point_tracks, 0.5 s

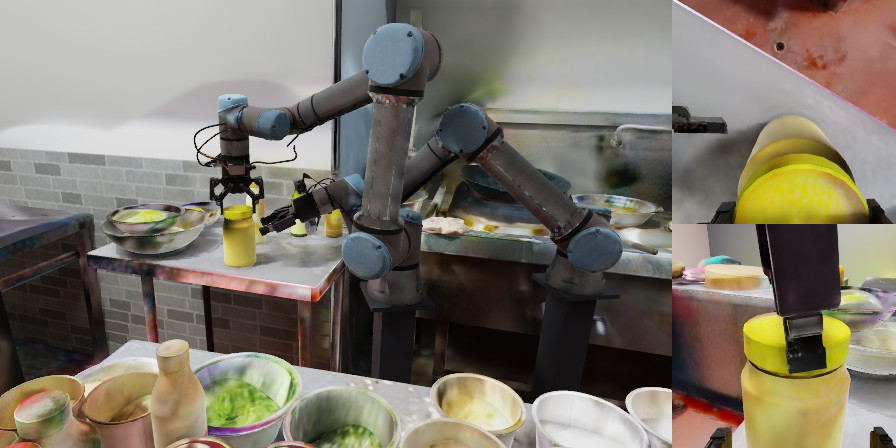R -217 10 1316, -92 39 1, -11 -29 95, 88. L -277 -32 1294, -4 91 41, -97 5 -22, 82. Camera 539, 1 -96 -29
0: (298.9, 211.2, 1.315)
1: (259.7, 233.3, 1.265)
2: (261.4, 222.2, 1.367)
10: (236.1, 172.0, 1.245)
11: (219.4, 213.4, 1.283)
12: (256.4, 211.8, 1.305)

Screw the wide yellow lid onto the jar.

0: (298.5, 212.1, 1.314)
1: (259.3, 234.3, 1.264)
2: (260.9, 223.2, 1.367)
10: (234.5, 173.9, 1.247)
11: (226.8, 214.2, 1.297)
12: (248.9, 214.6, 1.296)
